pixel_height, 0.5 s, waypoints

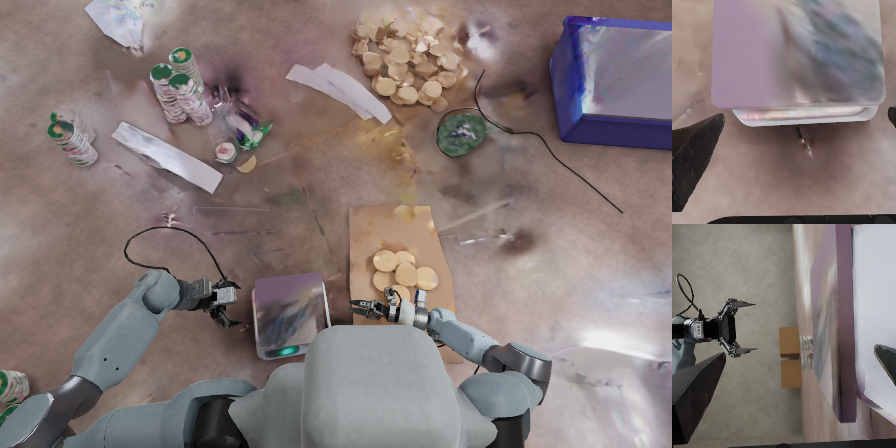R 52 1325 293, -98 0 18, 0 100 0, 101. L -264 1242 273, 50 86 8, 15 0 -99, 101. Camera 1485, 1 92 40, 100 -1 0

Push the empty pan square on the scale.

done
